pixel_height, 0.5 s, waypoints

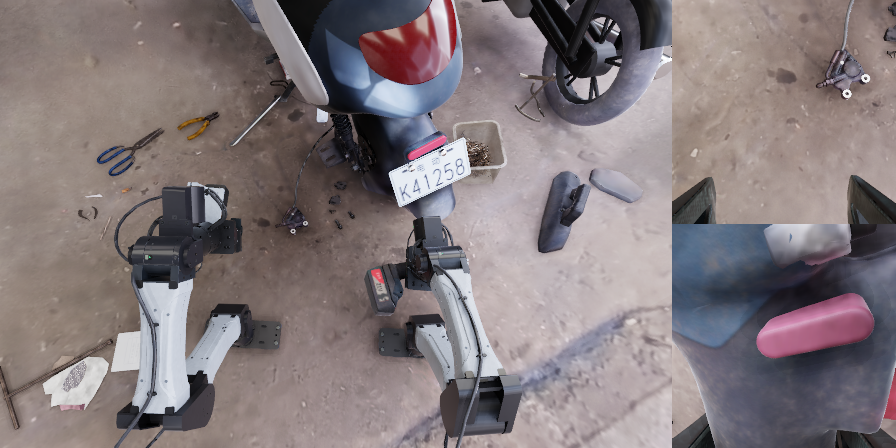R 197 846 294, -1 97 26, -8 26 -96, 47. L -247 664 325, 2 82 57, 100 0 -3, 66. Camera 951, -1 89 45, 100 1 0

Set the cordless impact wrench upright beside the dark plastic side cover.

R454252092496477506456 L224230287500500500500
